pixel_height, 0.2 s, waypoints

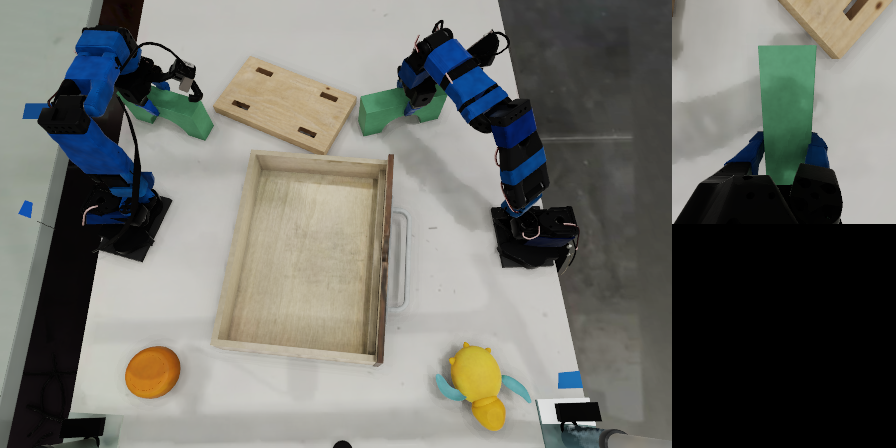R 117 574 476, -9 99 13, -26 -15 96, 35. L -318 572 477, 0 100 5, -34 5 -94, 33. Camera 635, -1 92 39, 100 1 0

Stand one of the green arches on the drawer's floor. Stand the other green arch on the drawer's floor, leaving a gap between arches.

R404098064501500500482 L160099062500500500483
